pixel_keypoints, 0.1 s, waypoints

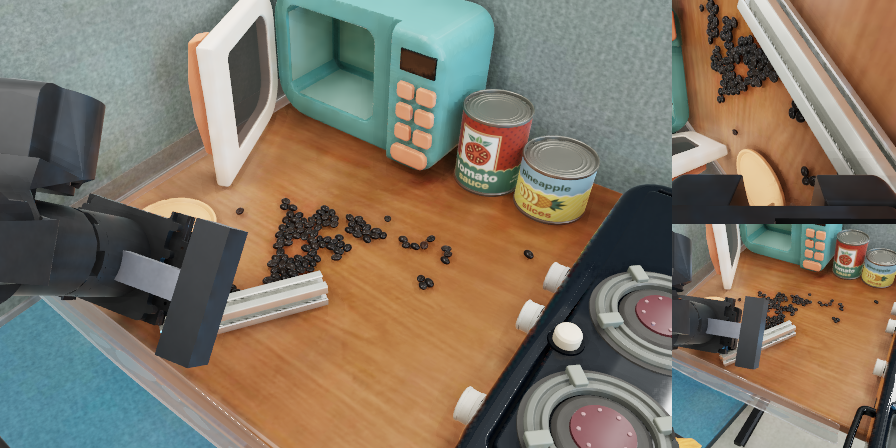R -168 22 557, 31 11 94, -29 96 -2, 13. Camera 393, -1 -76 -65

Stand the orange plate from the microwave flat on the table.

R203513503311506502302552504
